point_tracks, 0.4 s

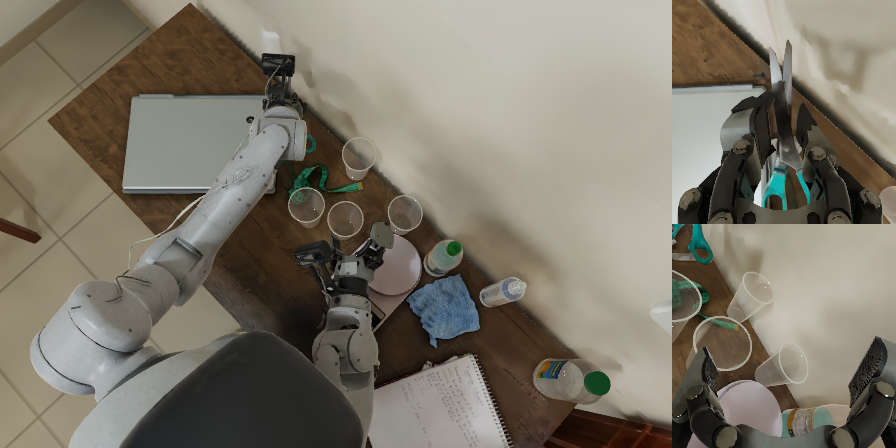R 45 6 1067, 11 -91 40, 75 -19 -63, 121. L -110 -289 1234, -1 -53 85, 100 4 4, 18. Camera 1251, 0 -24 -97
0: (353.3, 285.3, 1.018)
1: (332.4, 233.5, 1.111)
2: (388.0, 220.1, 1.022)
10: (284.3, 115.9, 1.132)
11: (296.1, 97.4, 1.235)
12: (279.5, 96.5, 1.233)

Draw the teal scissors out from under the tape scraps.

0: (353.3, 285.3, 1.018)
1: (332.4, 233.5, 1.111)
2: (388.1, 220.0, 1.022)
10: (282.5, 114.6, 1.116)
11: (292.2, 95.7, 1.218)
12: (283.3, 95.4, 1.218)
